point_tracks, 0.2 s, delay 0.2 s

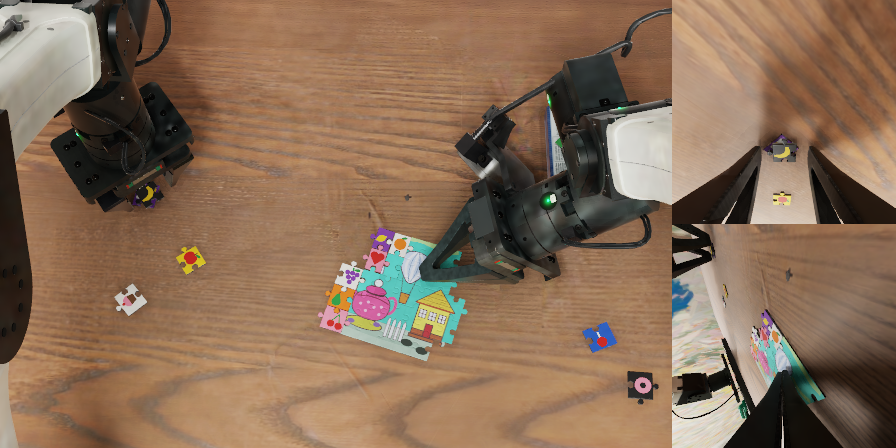R 85 36 894, -78 38 50, 61 25 76, 0. L -171 -34 934, 5 41 91, 82 -53 19, 40. Camera 850, -5 -40 -92
0: (559.6, 211.9, 0.834)
1: (429.1, 263.4, 0.887)
2: (441.6, 268.5, 0.902)
10: (111.2, 118.1, 0.825)
11: (173.2, 168.6, 0.939)
12: (115.9, 203.7, 0.928)

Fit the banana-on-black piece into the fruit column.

0: (563.2, 227.5, 0.846)
1: (441.9, 282.7, 0.907)
2: (456.1, 287.4, 0.921)
10: (111.5, 119.6, 0.824)
11: (172.5, 169.9, 0.939)
12: (116.0, 204.6, 0.927)
